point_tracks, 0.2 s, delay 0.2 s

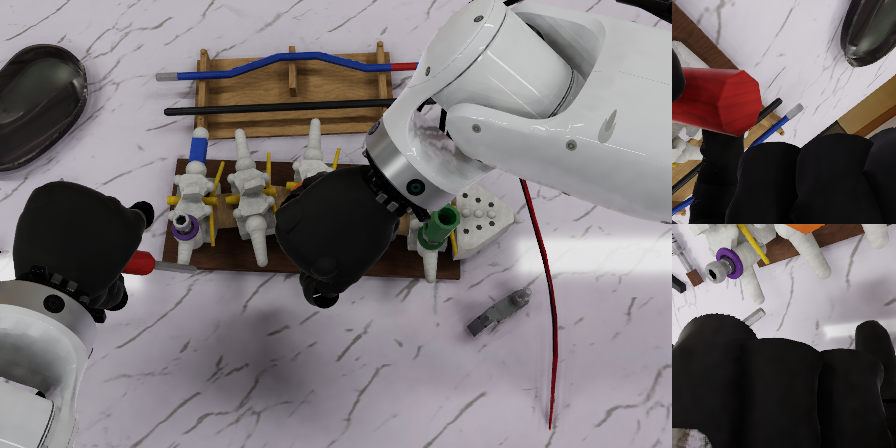R -3 22 609, 4 24 97, 91 -42 7, 42, tips -25 -113 211, -14 -165 205, -24 -125 103, -9 -127 94, 10 -120 89. L -205 31 588, 3 28 96, -2 -96 28, 21, tips -4 144 195, 3 163 185, -15 136 94, 0 136 82, 16 127 79. Camera 700, -2 -35 -93
0: (325.5, 215.4, 0.493)
1: (303.1, 261.1, 0.607)
2: (361.6, 234.0, 0.611)
3: (-0.025, -0.113, 0.211)
4: (-0.014, -0.165, 0.205)
5: (-0.024, -0.125, 0.103)
6: (-0.009, -0.127, 0.094)
7: (0.010, -0.120, 0.089)
10: (56.0, 220.3, 0.473)
11: (115.9, 236.7, 0.594)
12: (112.5, 279.7, 0.582)
13: (-0.004, 0.144, 0.195)
14: (0.003, 0.163, 0.185)
15: (-0.015, 0.136, 0.094)
16: (0.000, 0.136, 0.082)
17: (0.016, 0.127, 0.079)

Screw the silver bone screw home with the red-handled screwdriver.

0: (325.3, 215.7, 0.492)
1: (301.4, 262.0, 0.607)
2: (362.9, 233.5, 0.611)
3: (-0.024, -0.114, 0.211)
4: (-0.013, -0.164, 0.205)
10: (201.8, 134.6, 0.464)
11: (152.4, 164.9, 0.565)
12: (144.3, 188.3, 0.556)
